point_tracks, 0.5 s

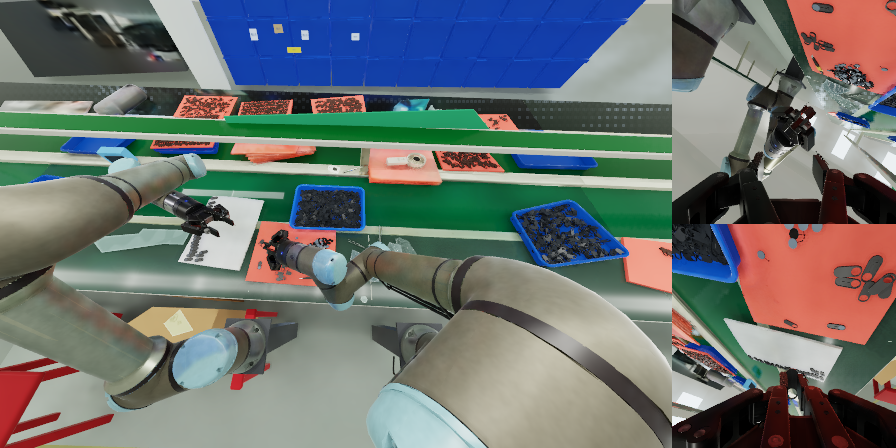R -233 76 641, -74 -8 67, -20 97 -10, 13. L -365 11 612, 90 40 -19, 40 -55 74, 55. Camera 773, 0 -44 -90
0: (287.6, 252.7, 0.561)
1: (268.8, 241.4, 0.643)
2: (266.4, 251.0, 0.640)
10: (196.0, 213.2, 0.635)
11: (233.2, 221.2, 0.640)
12: (213.8, 234.2, 0.584)

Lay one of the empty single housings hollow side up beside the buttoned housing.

0: (293.2, 257.0, 0.560)
1: (266.4, 240.8, 0.614)
2: (266.0, 250.1, 0.621)
10: (196.1, 213.2, 0.635)
11: (233.2, 221.2, 0.640)
12: (213.9, 234.2, 0.584)
